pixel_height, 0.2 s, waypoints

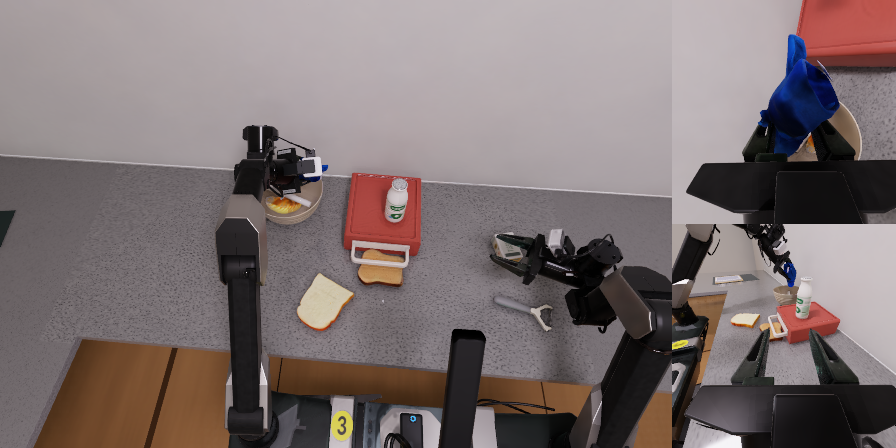R 353 802 436, -91 4 41, 41 1 91, 51. L -80 816 665, 53 65 55, 11 58 -81, 43. Camera 1002, -1 85 53, 100 1 0

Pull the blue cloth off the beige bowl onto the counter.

R501248200500500500501 L295182209501486510484
